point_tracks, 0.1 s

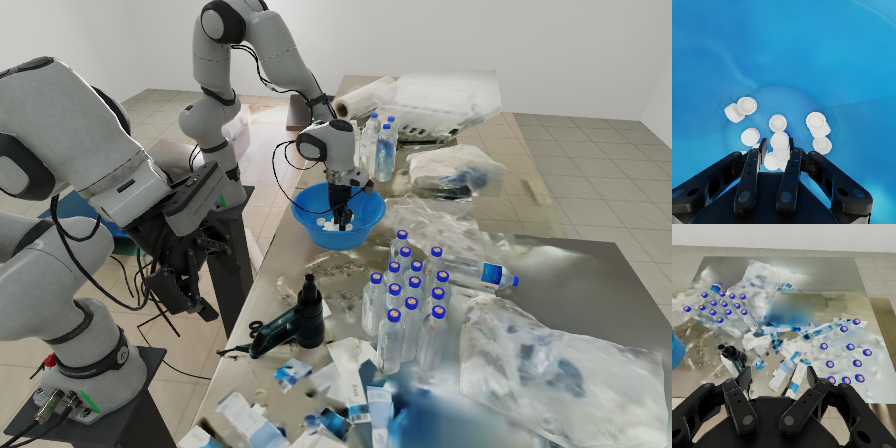R -159 103 569, 48 75 46, -13 58 -81, 90. L 12 1 1321, 0 80 60, 40 55 -74, 39. Camera 816, 0 -81 -59
0: (170.0, 234.0, 0.514)
1: (238.4, 269.5, 0.613)
2: (211.6, 324.9, 0.525)
10: (339.9, 194.0, 1.250)
11: (343.3, 229.2, 1.300)
12: (336.2, 219.6, 1.343)

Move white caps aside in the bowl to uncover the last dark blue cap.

10: (340.4, 194.1, 1.249)
11: (343.8, 229.4, 1.299)
12: (336.6, 219.8, 1.342)
